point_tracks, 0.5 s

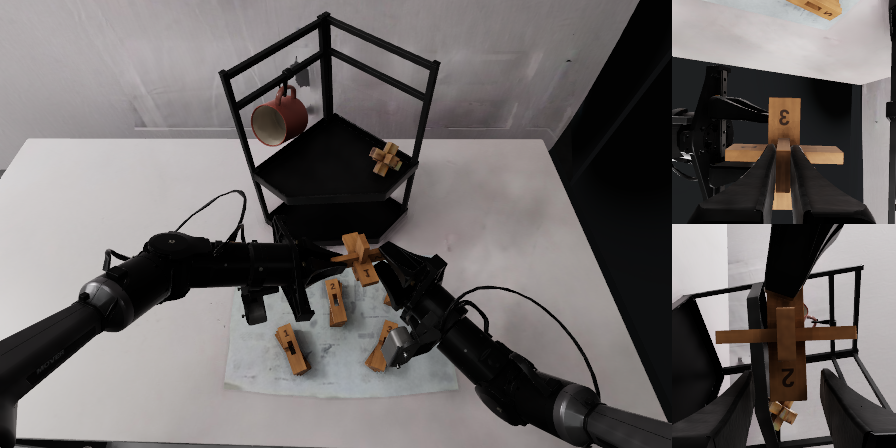R 74 55 562, -64 -63 44, 8 -62 -78, 44. L -2 59 552, 87 5 49, -29 -76 59, 8. Camera 715, -1 -57 -82
0: (447.7, 320.7, 0.509)
1: (382.2, 272.1, 0.587)
2: (389.8, 248.8, 0.537)
10: (255.0, 264.8, 0.493)
11: (332.2, 256.7, 0.560)
12: (337.7, 272.4, 0.543)

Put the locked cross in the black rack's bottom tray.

0: (472.9, 326.3, 0.486)
1: (398.8, 289.5, 0.575)
2: (415.0, 254.2, 0.548)
10: (250.7, 278.7, 0.488)
11: (320.4, 259.9, 0.569)
12: (322.5, 273.0, 0.568)
